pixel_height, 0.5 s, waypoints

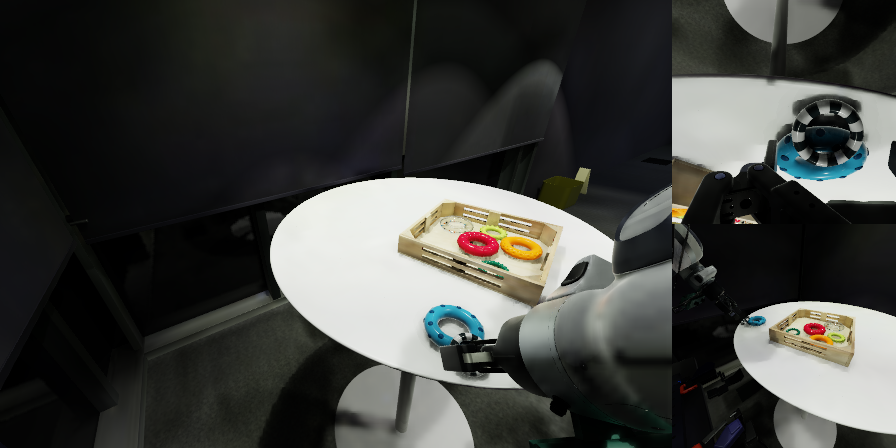R 191 354 246, -1 82 57, -100 1 -4, 82. Camera 403, -2 48 88, 100 4 0

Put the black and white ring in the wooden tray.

R468354021501499501501
